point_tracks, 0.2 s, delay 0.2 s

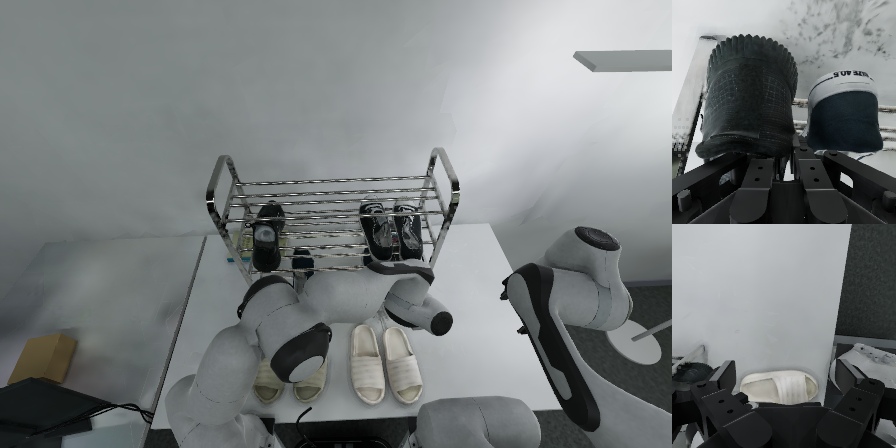R 467 237 776, -1 65 76, 12 75 -65, 85. L 244 235 1098, -11 -9 99, -99 14 -10, 7. Camera 1135, -2 -65 -76
0: (536.5, 292.3, 0.685)
1: (503.2, 295.9, 0.809)
2: (523.3, 333.6, 0.742)
10: (413.1, 297.6, 0.979)
11: (397.8, 287.4, 1.097)
12: (404.7, 286.3, 1.100)

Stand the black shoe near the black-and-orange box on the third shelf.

0: (536.5, 292.3, 0.685)
1: (503.1, 295.8, 0.810)
2: (523.3, 333.7, 0.742)
10: (412.9, 300.1, 0.970)
11: (398.3, 289.4, 1.088)
12: (403.6, 288.5, 1.090)
